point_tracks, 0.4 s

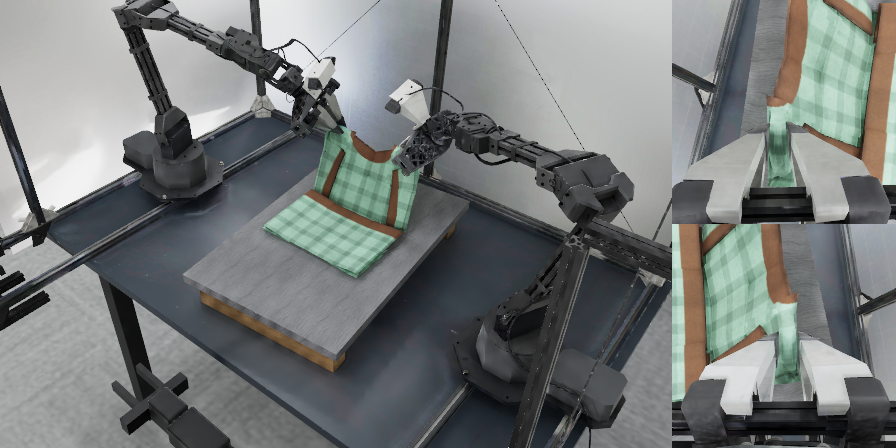R 149 -151 1377, -33 13 93, 67 -67 33, 12. L 6 -212 1464, 72 59 36, -42 78 -46, 12. Camera 989, 0 -79 -62
0: (434.6, 137.0, 1.264)
1: (402.6, 156.4, 1.371)
2: (412.3, 146.7, 1.382)
10: (298.4, 92.5, 1.421)
11: (335.7, 133.5, 1.457)
12: (341.7, 123.3, 1.471)

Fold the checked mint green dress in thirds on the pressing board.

0: (418.8, 144.5, 1.207)
1: (388.9, 159.0, 1.317)
2: (394.7, 151.7, 1.323)
10: (274.8, 93.6, 1.365)
11: (318.3, 131.4, 1.401)
12: (322.4, 124.1, 1.408)
